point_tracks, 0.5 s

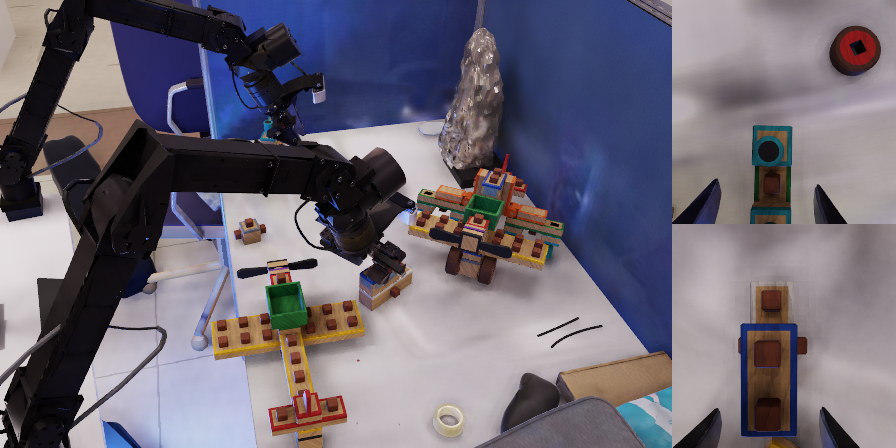R 54 71 972, 28 55 78, 69 46 -57, 55. L -70 -165 1205, 50 66 56, 4 63 -78, 54. Camera 740, 0 -78 -63
0: (350.8, 227.6, 0.878)
1: (353.9, 258.3, 0.993)
2: (388.7, 282.6, 0.951)
10: (264.2, 88.9, 1.138)
11: (299.3, 148.0, 1.176)
12: (299.4, 128.1, 1.234)

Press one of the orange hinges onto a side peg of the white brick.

0: (353.8, 236.8, 0.893)
1: (356.4, 266.4, 1.008)
2: (390.2, 290.3, 0.966)
10: (264.2, 88.8, 1.138)
11: (299.3, 147.9, 1.176)
12: (299.3, 128.0, 1.233)
